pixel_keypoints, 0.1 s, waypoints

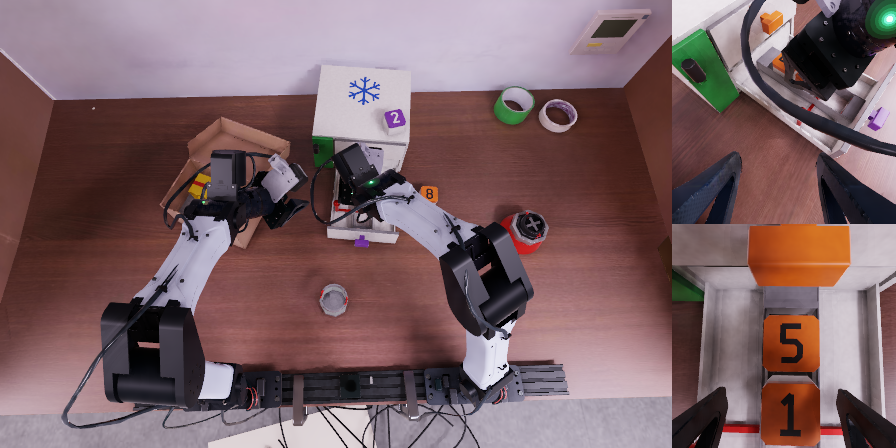R 66 -83 914, 2 -16 99, 100 9 -1, 71. L -81 -61 821, 65 -18 74, 55 78 -30, 48. Camera 894, 0 -36 -93

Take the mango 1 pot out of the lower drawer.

R532456521511450520549454517 L417469499470475501455441499
